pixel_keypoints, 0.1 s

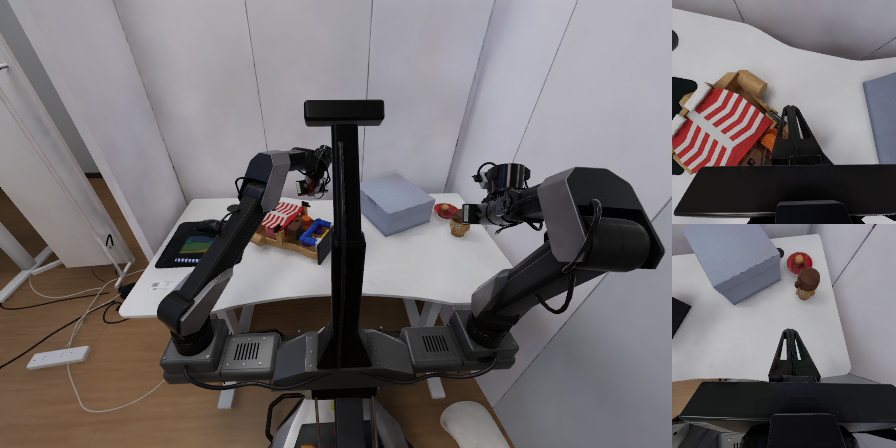R 372 -19 771, 6 5 100, 100 6 -6, 0. L -93 -109 1034, -16 24 96, 97 -16 20, 0. Camera 673, 0 -80 -61

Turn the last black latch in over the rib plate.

R657484500631489500639490500 L477442507477459507472460507
